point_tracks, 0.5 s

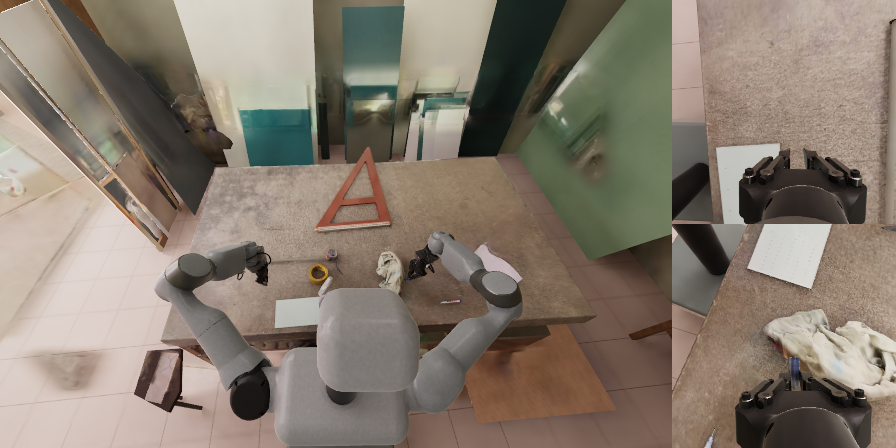R 367 273 1341, -21 65 73, -41 -74 54, 14. L -338 288 1305, 1 62 79, -2 -79 62, 21. Camera 1337, -1 -62 -79
0: (420.0, 265.6, 1.254)
1: (411.3, 281.5, 1.332)
2: (407.5, 275.8, 1.350)
10: (260.8, 271.4, 1.211)
11: (267.1, 279.4, 1.318)
12: (266.0, 287.1, 1.293)

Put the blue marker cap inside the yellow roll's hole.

0: (404.1, 262.8, 1.261)
1: (394.1, 277.2, 1.343)
2: (392.3, 273.7, 1.353)
